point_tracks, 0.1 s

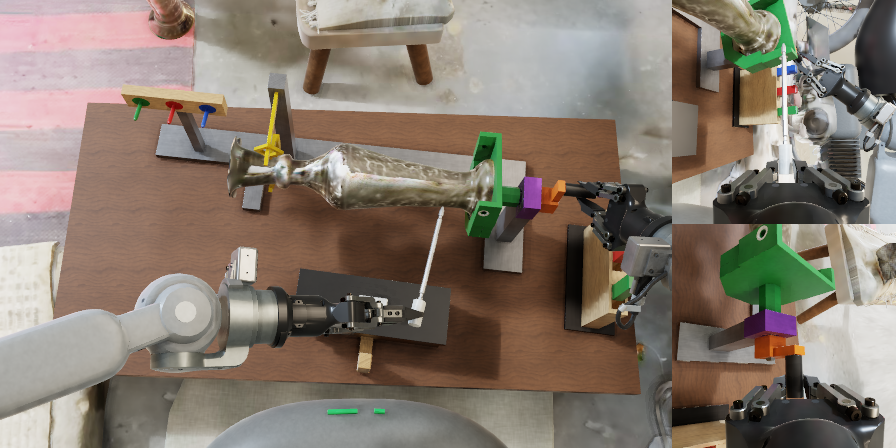R 349 -47 1006, -24 -39 89, 9 -92 -38, 19. L 97 115 894, 92 4 38, 38 -24 -89, 15. Camera 1289, 0 -31 -95
0: (633.4, 223.3, 0.899)
1: (578.8, 203.3, 1.013)
2: (584.8, 177.7, 0.999)
10: (324.5, 315.7, 0.849)
11: (419.4, 313.6, 0.879)
12: (406.4, 316.9, 0.910)

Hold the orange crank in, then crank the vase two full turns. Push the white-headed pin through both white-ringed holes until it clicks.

0: (633.4, 223.4, 0.899)
1: (580.2, 197.2, 1.010)
2: (583.3, 184.0, 1.002)
10: (367.7, 336.9, 0.836)
11: (460.4, 327.0, 0.870)
12: (452.8, 330.8, 0.887)
